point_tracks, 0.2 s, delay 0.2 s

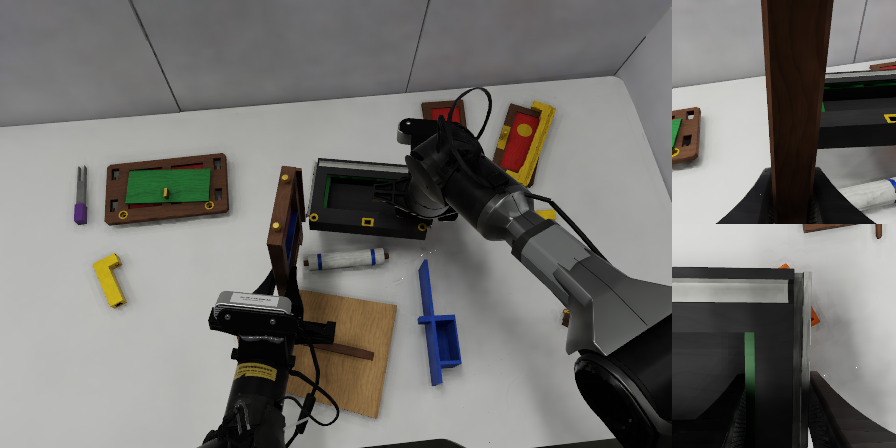R 124 -25 727, 6 18 98, 99 9 -7, 30. L -66 66 632, 10 -72 69, 99 12 -2, 16. Camera 760, 1 -37 -93
0: (433.8, 185.8, 0.609)
1: (405.2, 205.4, 0.729)
2: (440.4, 208.4, 0.725)
10: (263.9, 364.9, 0.549)
11: (297.4, 279.0, 0.631)
12: (269.0, 275.5, 0.632)

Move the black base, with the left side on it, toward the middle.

0: (443.9, 181.4, 0.593)
1: (422.9, 200.2, 0.712)
2: (437.2, 201.7, 0.711)
10: (269.7, 354.2, 0.552)
11: (296.8, 269.4, 0.634)
12: (281.0, 267.3, 0.635)
